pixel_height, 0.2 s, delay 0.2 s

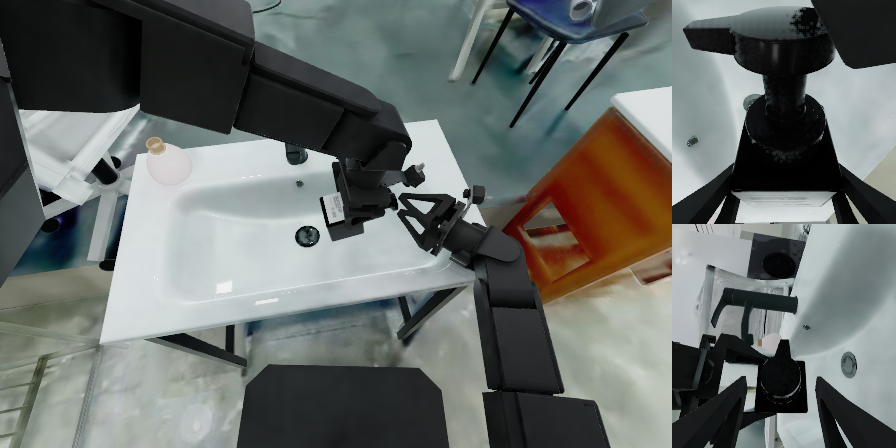R 126 453 298, -77 9 63, 14 99 3, 53. L 22 448 291, -25 97 -5, 20 0 -98, 63. Base. Camera 513, 0 87 50, 100 0 0

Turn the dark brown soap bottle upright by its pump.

R399204060500499500499 L347209065500500500489
